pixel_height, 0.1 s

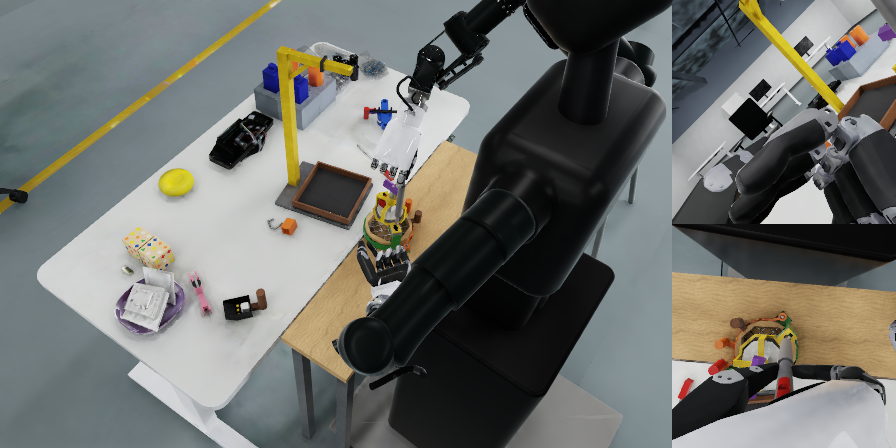R 152 899 836, 20 97 -10, -49 1 -87, 9, tips -15 129 189, -17 167 199, -26 128 150, -48 134 143, -69 139 137. L 64 962 712, -60 -7 79, 54 70 47, 26, tips 57 132 191, 60 181 201, 60 135 146, 80 139 136, 101 145 128. Camera 1143, 0 78 62, 100 0 0

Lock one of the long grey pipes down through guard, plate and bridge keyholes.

R404183238500500500491t500500500i500500500 L365244182500500500504t500500500i500500500
